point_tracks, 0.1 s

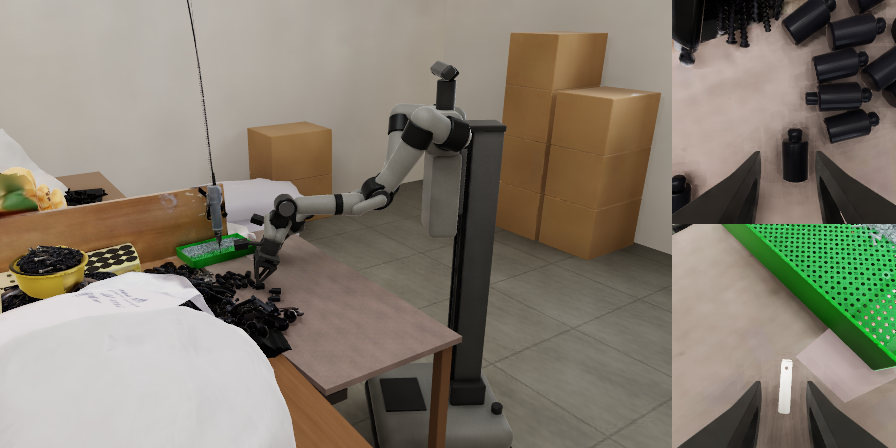R -267 103 2045, -71 64 30, 8 -34 94, 28. L -239 167 1820, -36 90 23, -22 -32 92, 34. Base. Camera 822, 0 -94 -34
0: (282.3, 231.7, 2.009)
1: (257.3, 256.5, 2.022)
2: (260.1, 251.1, 2.067)
10: (271.7, 243.3, 1.793)
11: (257.6, 274.6, 1.845)
12: (259.3, 281.8, 1.795)
base: (0.000, 0.000, 0.000)

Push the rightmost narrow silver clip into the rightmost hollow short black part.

0: (282.4, 232.0, 2.010)
1: (257.3, 256.9, 2.022)
2: (260.2, 251.4, 2.068)
10: (271.7, 243.1, 1.794)
11: (257.6, 274.2, 1.848)
12: (259.3, 281.7, 1.796)
